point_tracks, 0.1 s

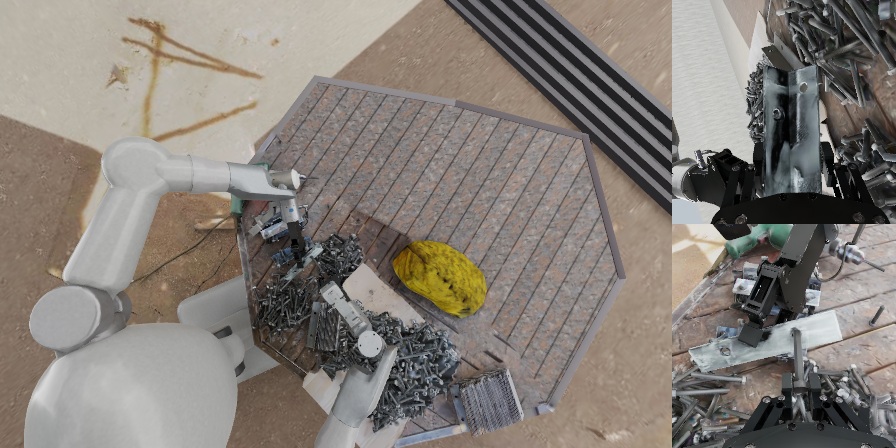R -41 146 799, -52 -63 58, 79 -60 7, 13. L -110 115 832, 18 95 27, 6 -29 96, 44. Camera 970, 0 -11 -99
0: (343.8, 302.8, 0.730)
1: (318.3, 274.8, 0.798)
2: (326.9, 268.2, 0.800)
10: (293.1, 224.5, 0.800)
11: (303.4, 256.0, 0.863)
12: (299.5, 264.4, 0.802)

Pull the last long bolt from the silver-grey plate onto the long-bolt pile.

0: (343.7, 302.9, 0.730)
1: (320.0, 273.5, 0.798)
2: (325.2, 269.5, 0.800)
10: (293.1, 224.5, 0.800)
11: (302.1, 258.7, 0.842)
12: (300.9, 261.4, 0.823)
